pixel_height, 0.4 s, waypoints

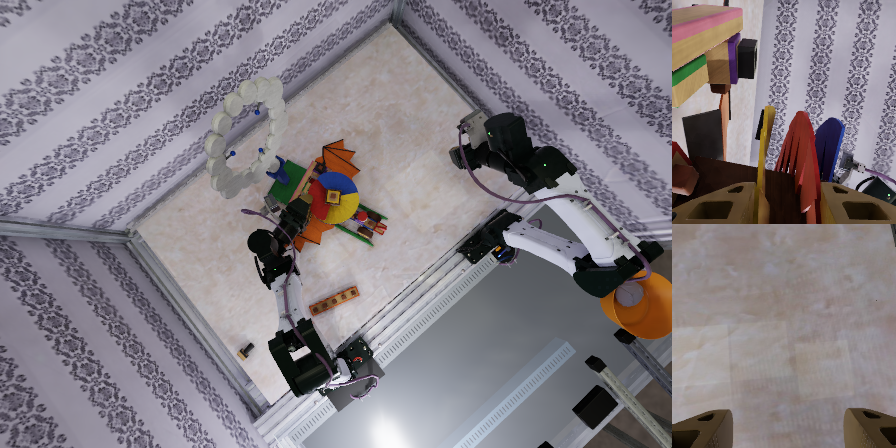R 335 769 296, -22 82 52, 84 -11 53, 48. L -80 792 151, 56 11 82, -1 -99 14, 26. Camera 950, -1 99 11, 100 1 0

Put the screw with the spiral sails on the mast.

R463145181501501500501 L307200143494499497474
